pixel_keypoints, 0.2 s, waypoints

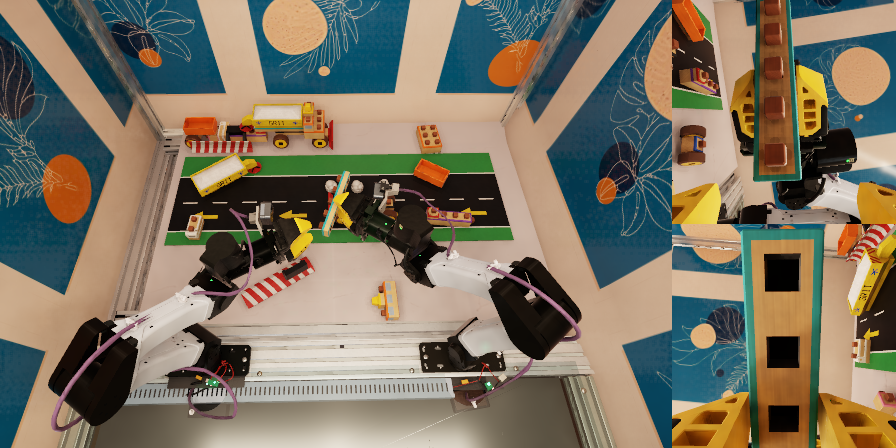R 8 -46 846, -84 -48 25, 3 42 91, 31. L -65 17 810, 89 -41 18, 2 -37 -93, 66. Camera 943, 0 -50 -87

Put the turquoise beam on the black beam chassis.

R549505494503463505503469473 L420546499469501502472520495
